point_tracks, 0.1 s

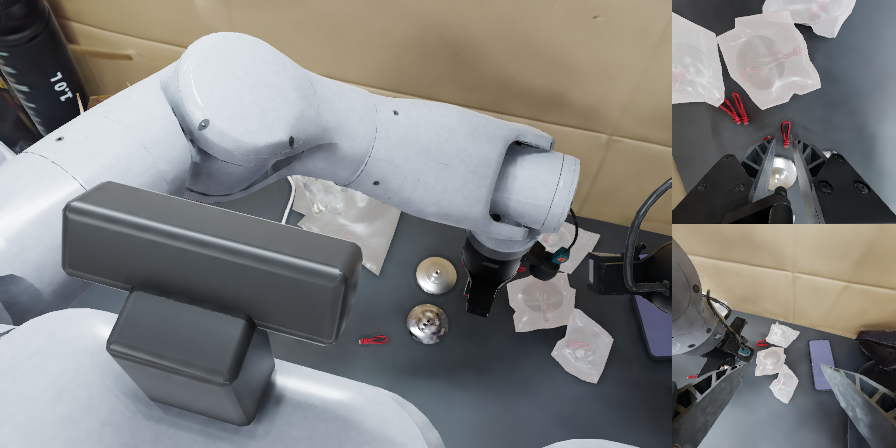R 310 41 726, 0 -10 100, 100 0 0, 82. L 178 83 910, 1 48 88, -32 83 -45, 18. Camera 857, 0 -48 -88
0: (696.6, 285.1, 0.607)
1: (587.4, 263.8, 0.726)
2: (686.2, 263.5, 0.727)
10: (491.0, 246.1, 0.805)
11: (470.2, 301.3, 0.901)
12: (476.9, 275.3, 0.919)

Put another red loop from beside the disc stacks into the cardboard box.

10: (489.4, 250.0, 0.811)
11: (468.8, 304.5, 0.907)
12: (475.4, 279.2, 0.924)
